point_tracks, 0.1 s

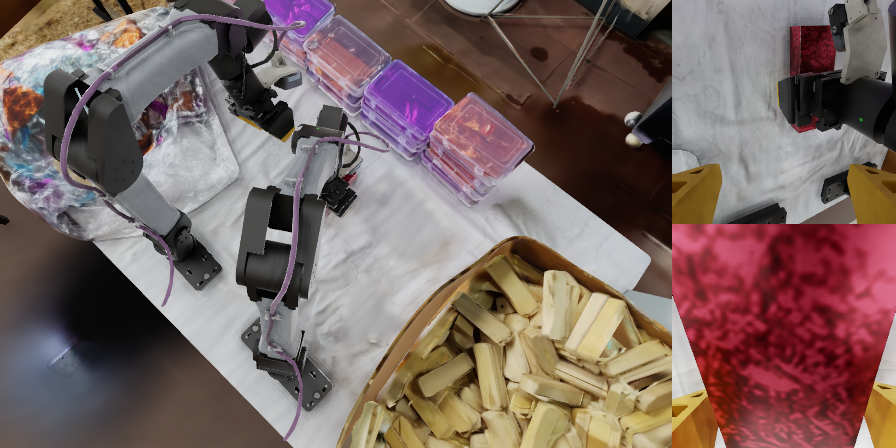R -25 -61 927, 0 29 96, 79 59 -18, 77. L -121 -180 804, 35 53 77, 68 42 -60, 70. Camera 893, 0 -26 -96
0: (322.8, 174.2, 0.812)
1: (307.3, 183.3, 0.936)
2: (342.2, 209.0, 0.918)
10: (238.8, 79.0, 0.711)
11: (286.7, 136.3, 0.777)
12: (258.9, 122.5, 0.831)

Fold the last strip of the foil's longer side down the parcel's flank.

0: (323.1, 172.0, 0.803)
1: (305.7, 180.2, 0.927)
2: (343.2, 208.0, 0.910)
10: (238.8, 79.0, 0.711)
11: (286.8, 136.4, 0.777)
12: (258.7, 122.5, 0.831)
